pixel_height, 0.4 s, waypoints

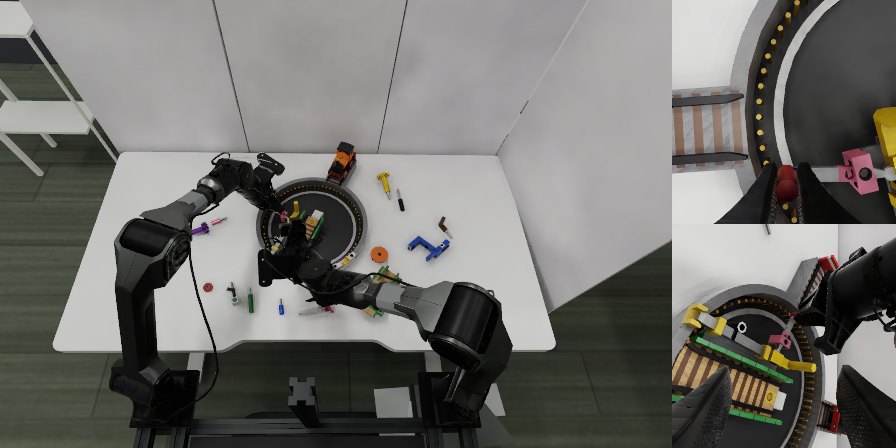R -94 772 409, -40 60 70, -1 -76 65, 59. L -155 868 571, 21 94 27, 80 0 -60, 10. Camera 939, 2 86 51, 100 -3 0

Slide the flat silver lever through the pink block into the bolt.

R285240167500500500501 L272204071500500499490
